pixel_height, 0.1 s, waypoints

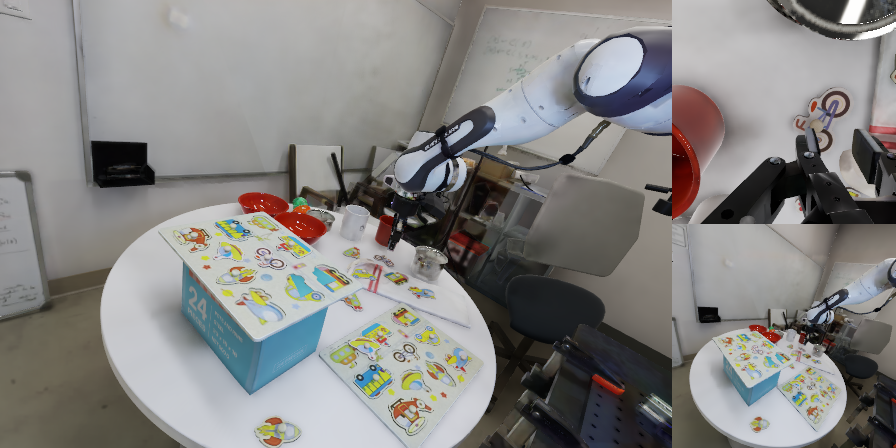R 276 423 858, 2 100 3, -21 3 -98, 31. Camera 485, 10 42 90, 97 -24 0

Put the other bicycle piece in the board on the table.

R390246052496504502499
